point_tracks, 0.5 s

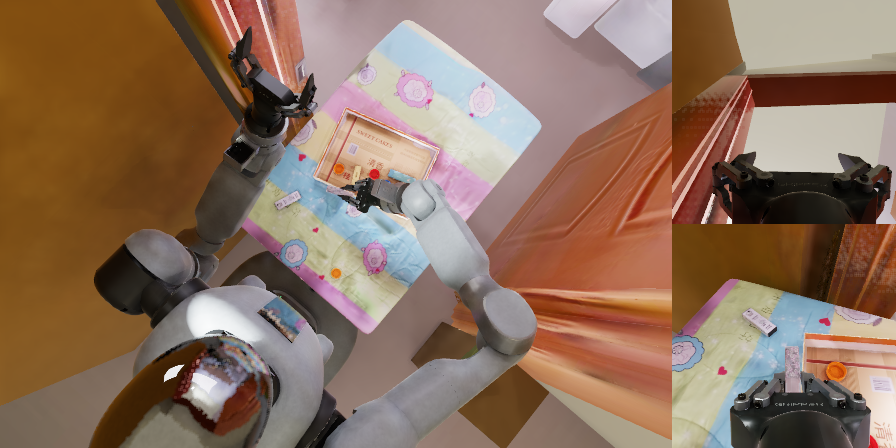R 15 -89 1275, -64 -13 76, 32 -94 11, 19. L -75 -232 609, 25 -28 -93, 80 60 4, 102. Camera 1329, 1 -10 -99
0: (370.9, 196.0, 1.183)
1: (339.0, 198.9, 1.273)
2: (343.5, 185.8, 1.277)
10: (269.4, 98.8, 0.720)
11: (316.5, 78.8, 0.611)
12: (243.2, 23.2, 0.606)

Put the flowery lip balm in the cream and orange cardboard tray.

0: (378.0, 173.1, 1.190)
1: (348.6, 168.7, 1.282)
2: (352.2, 162.7, 1.283)
10: (269.3, 98.8, 0.720)
11: (316.5, 78.9, 0.611)
12: (243.2, 23.2, 0.606)
